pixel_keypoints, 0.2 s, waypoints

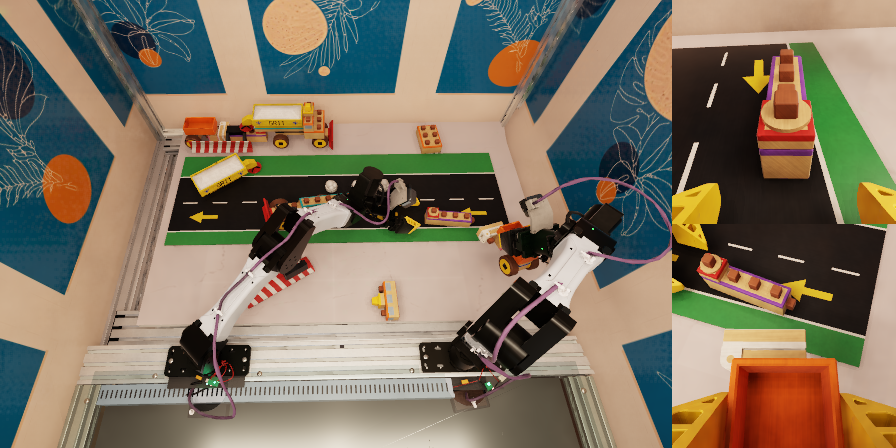R 428 22 885, -22 -18 96, 95 -25 17, 52. L 230 -29 1068, 96 21 19, -9 86 -50, 66. Camera 943, 0 -50 -87

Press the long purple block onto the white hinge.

R717531500672517504684511496 L540471501580502502579468498
